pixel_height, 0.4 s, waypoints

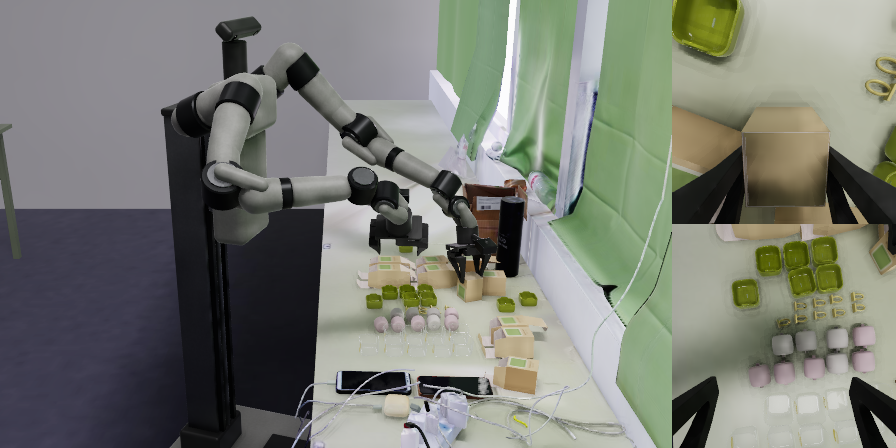R 144 641 1582, 6 85 53, 99 -1 -11, 84. L 347 785 1750, 8 97 -25, -94 -1 -34, 47. Base. Camera 844, 0 34 94, 100 0 0

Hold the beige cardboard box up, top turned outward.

R399250203500500500499 L471277061500500499494 B500500500
